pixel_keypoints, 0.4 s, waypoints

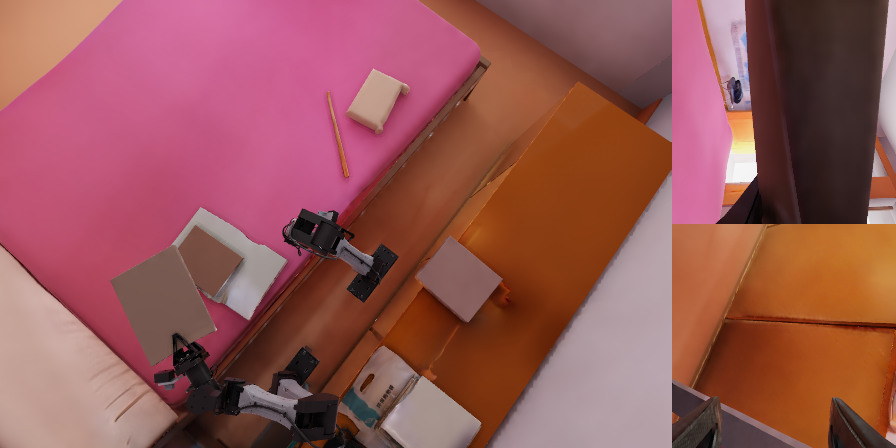R 39 45 1425, 79 -7 61, 61 -6 -79, 55. L -435 315 1035, -54 -83 12, 1 -15 -99, 21. Camera 1728, 0 -19 -98

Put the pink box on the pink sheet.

R525490529551502496557502494 L365726500343670510346669490
